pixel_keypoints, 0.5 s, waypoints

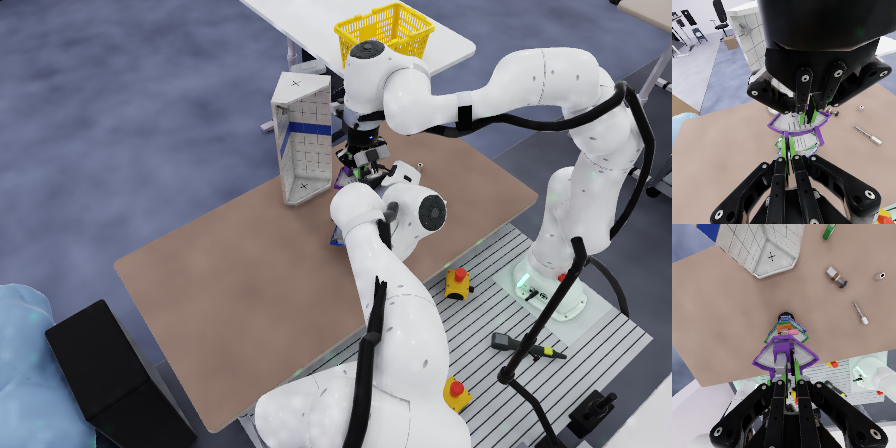R 61 -136 1226, -1 60 80, 89 -35 28, 13. L 49 -79 1203, -37 -17 91, 88 -37 29, 7. Camera 1171, 0 -63 -78

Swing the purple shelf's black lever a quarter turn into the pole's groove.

R526364495517422494530413496 L540461500526448502512458498
